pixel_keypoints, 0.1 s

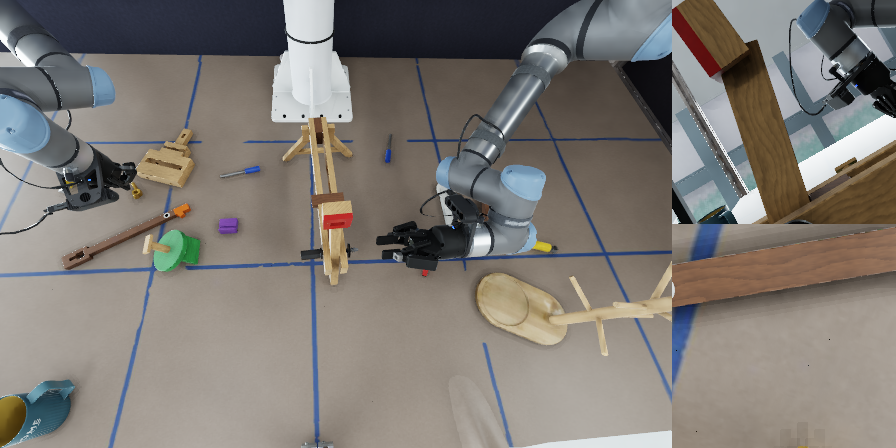R -540 -99 722, -14 18 97, -92 33 -20, 0. L 102 49 595, -99 8 -11, -13 -57 81, 43. Camera 703, 5 -41 -91

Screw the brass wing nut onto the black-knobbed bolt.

R261420506298443506287447504 L601527500544522496551547504
